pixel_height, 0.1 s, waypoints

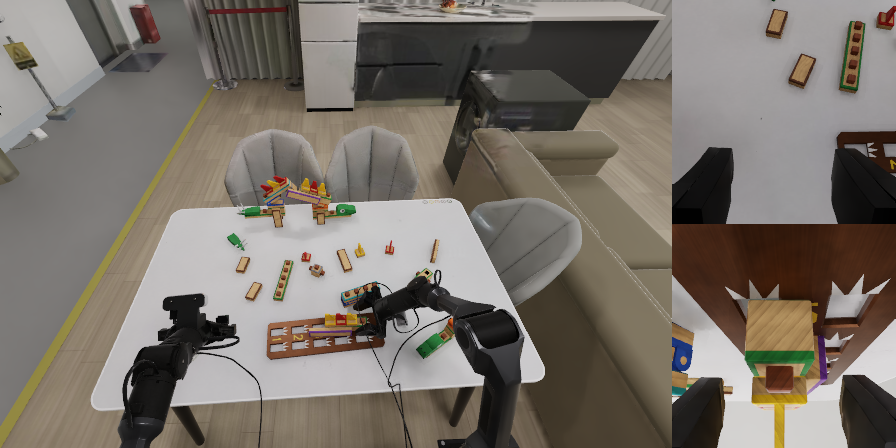R 71 851 418, -71 70 -1, 2 0 -100, 60. L -294 673 324, -6 73 68, 100 1 8, 52. Camera 907, 0 72 69, 100 0 0

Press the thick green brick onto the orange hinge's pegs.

R357321044500499499501 L210322234499500500501
